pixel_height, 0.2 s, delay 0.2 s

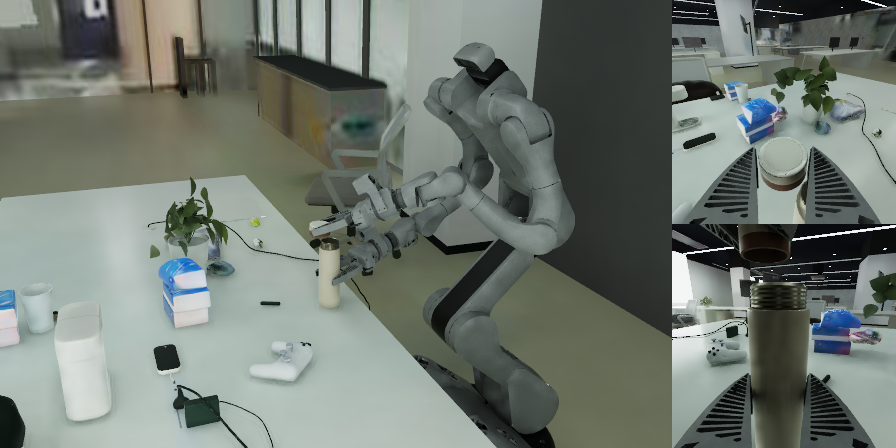R -25 826 1802, -77 20 -61, -62 0 78, 72. L -45 652 1762, -88 42 23, 25 -1 97, 69. Camera 924, 0 34 94, 100 0 0

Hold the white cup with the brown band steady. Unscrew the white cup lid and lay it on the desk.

R328276098500500500459 L309238251500510503460
